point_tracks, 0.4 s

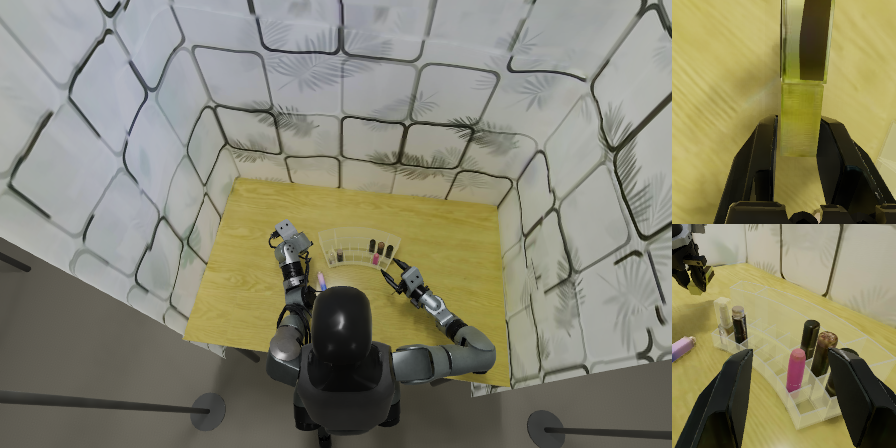R 161 128 1119, -65 -60 47, 75 -60 27, 45. L -136 83 1223, -19 15 97, 82 -53 24, 21. Camera 1177, -2 -47 -88
0: (419.8, 294.2, 1.063)
1: (381.9, 273.5, 1.110)
2: (397.4, 259.8, 1.128)
10: (297.6, 245.8, 1.107)
11: (299.6, 245.9, 1.228)
12: (289.2, 252.6, 1.219)

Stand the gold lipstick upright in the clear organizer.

0: (432.4, 275.7, 0.967)
1: (385.6, 268.9, 1.013)
2: (397.0, 249.9, 1.040)
10: (305.6, 255.7, 1.073)
11: (311.1, 240.0, 1.187)
12: (300.7, 241.6, 1.186)
